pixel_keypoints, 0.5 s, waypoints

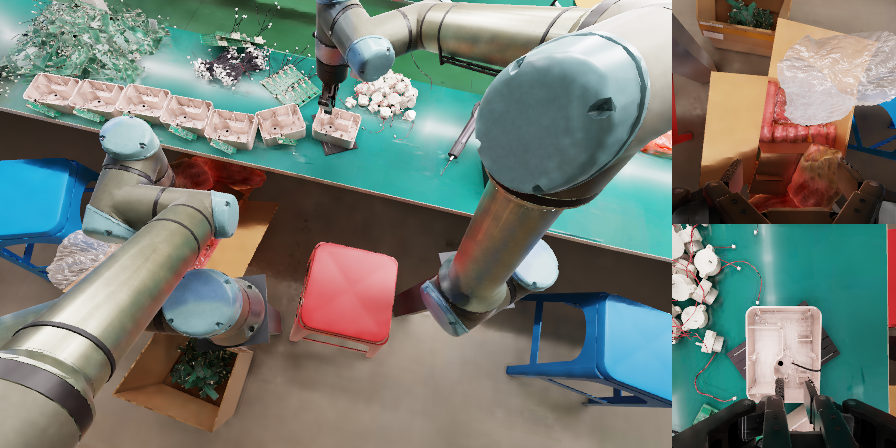R -18 -315 836, -7 34 94, -28 90 -34, 21. L -412 -44 776, -28 29 92, -93 -30 -18, 87. Camera 790, 7 -35 -94

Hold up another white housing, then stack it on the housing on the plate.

R453280537455325530457338535 L324445500312463499360485501
